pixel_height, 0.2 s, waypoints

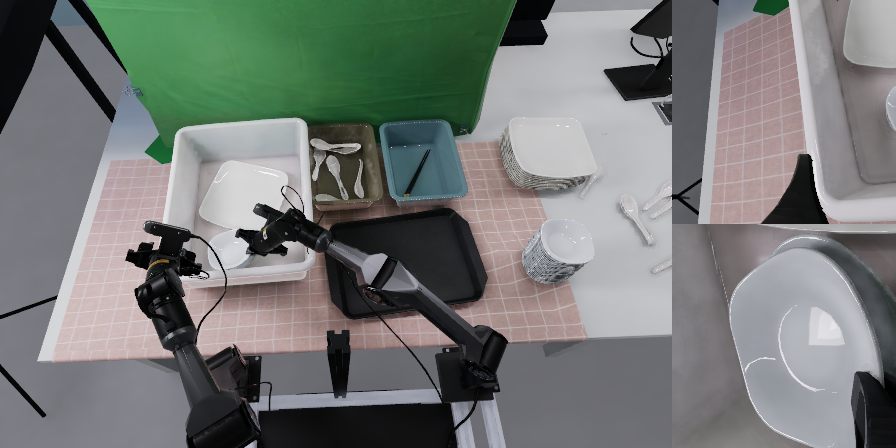R -248 984 464, -61 79 6, 79 61 -11, 3. L -387 792 373, -34 66 67, 88 48 -2, 60. Camera 1055, -1 87 48, 100 1 0

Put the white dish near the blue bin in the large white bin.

R250250069501500501516 L167251263500500500499
